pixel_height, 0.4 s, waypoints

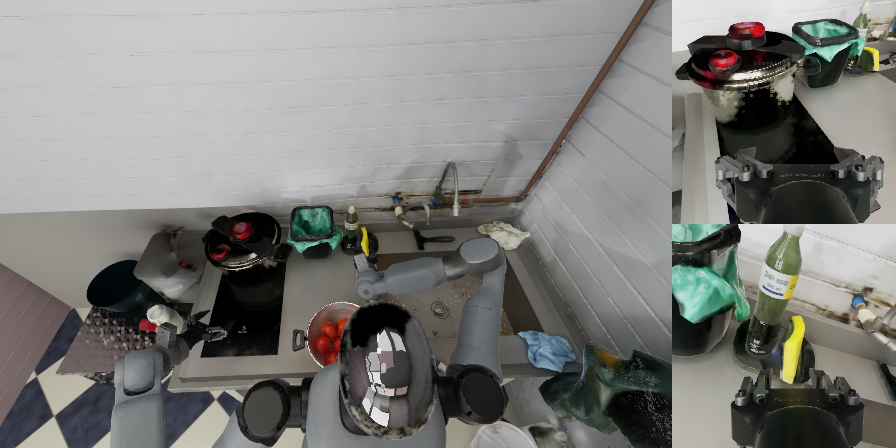R 96 1016 721, 5 55 83, 95 -29 13, 50. L -411 925 411, 29 59 75, 94 -1 -35, 102. Camera 1114, -2 75 66, 100 3 0

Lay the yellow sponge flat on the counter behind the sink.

R364247078503523499499
